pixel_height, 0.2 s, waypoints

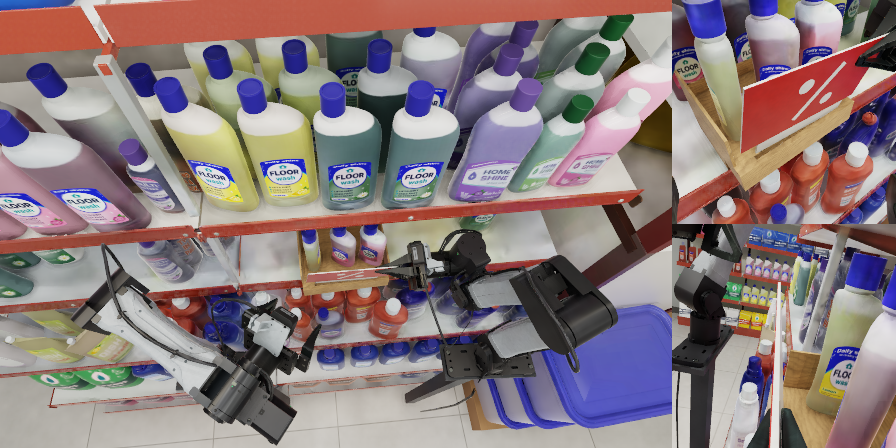R 91 783 309, -99 -2 -10, -10 -20 97, 3. L -88 734 193, 46 36 81, 87 0 -50, 97. Camera 959, -1 88 48, 100 1 0

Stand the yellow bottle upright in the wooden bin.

R381270176497497499497 L294317226500500500501
